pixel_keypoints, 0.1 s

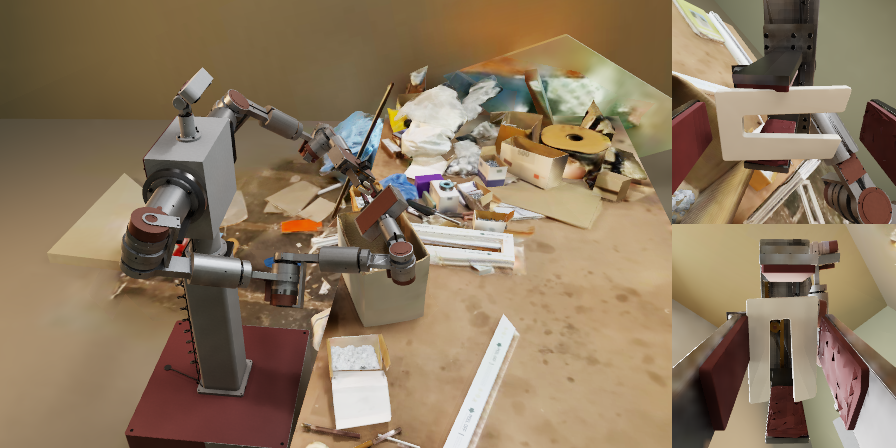R 99 -97 1772, -24 -56 79, -67 68 29, 33. L 89 -107 1777, 34 64 -69, -65 -36 -67, 76. Camera 1311, 0 -83 -56

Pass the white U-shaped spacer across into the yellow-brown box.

R545485500535449503531455497 L515413500524441508535453493
